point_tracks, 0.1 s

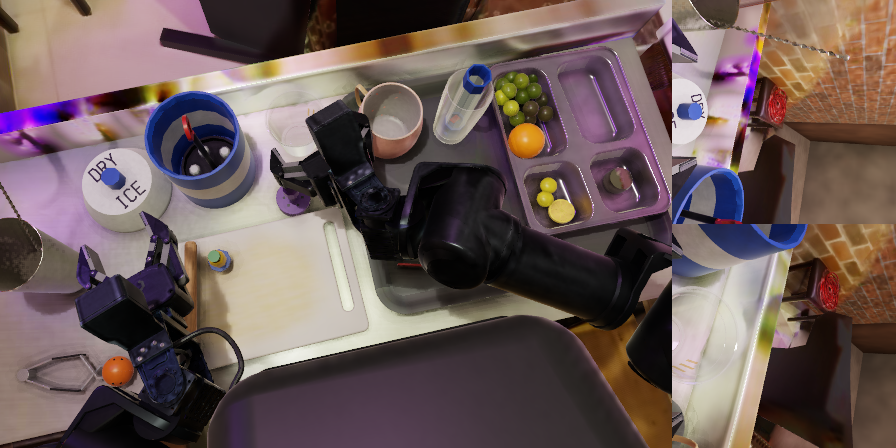R -40 -127 763, -45 -61 65, 86 -51 11, 102. L -254 16 643, -50 -73 46, 85 -51 12, 69. Camera 821, 0 -22 -98
0: (346.9, 180.8, 0.684)
1: (269.2, 154.1, 0.756)
2: (344.6, 111.3, 0.769)
10: (155.4, 320.4, 0.588)
11: (153.5, 218.0, 0.648)
12: (85.3, 256.9, 0.638)

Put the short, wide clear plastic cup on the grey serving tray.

0: (341.7, 175.8, 0.694)
1: (265.4, 149.9, 0.765)
2: (339.8, 107.7, 0.779)
10: (155.3, 320.3, 0.588)
11: (153.9, 217.7, 0.648)
12: (85.1, 256.9, 0.638)
